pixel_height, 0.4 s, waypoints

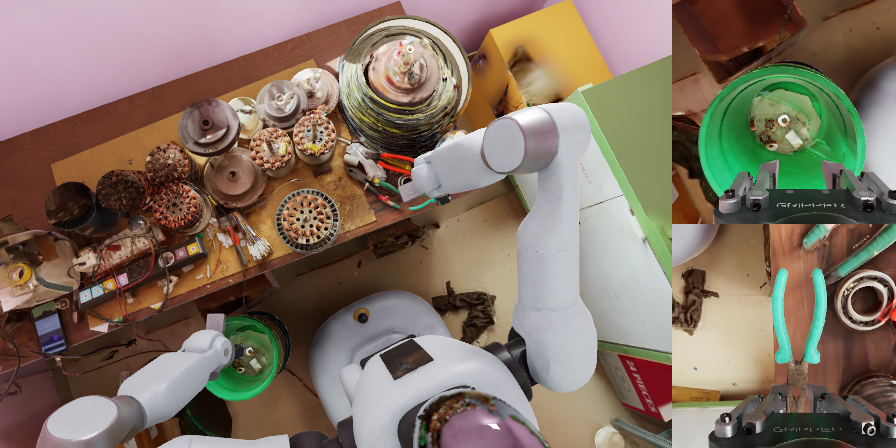R 297 1260 295, 27 96 10, -34 0 94, 18. L -285 1318 -145, -1 100 -9, 100 1 -1, 40. Camera 1735, 0 99 16, 100 0 0

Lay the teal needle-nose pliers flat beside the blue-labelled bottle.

R444191454500500500482 L234351417500500500501
